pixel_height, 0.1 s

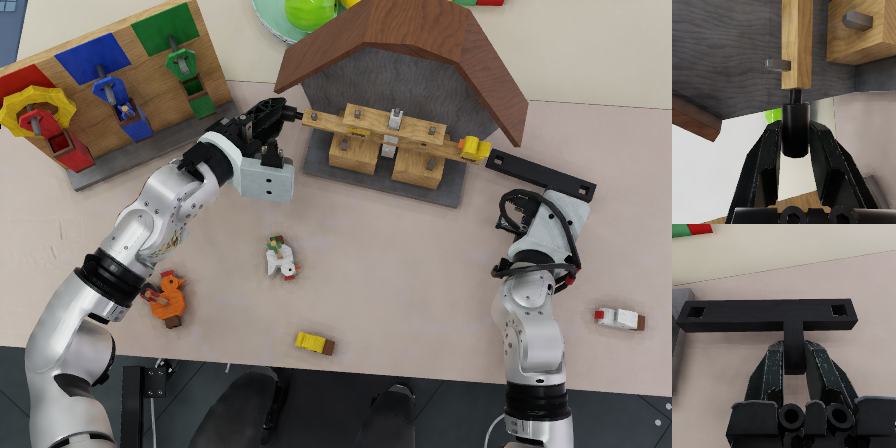R 263 771 213, 35 46 81, 93 -5 -38, 14. L -68 701 308, 60 35 72, -9 92 -38, 19. Camera 820, 0 97 24, 100 0 0

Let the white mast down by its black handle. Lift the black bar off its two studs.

R557192035501503505486 L277125113487500503481
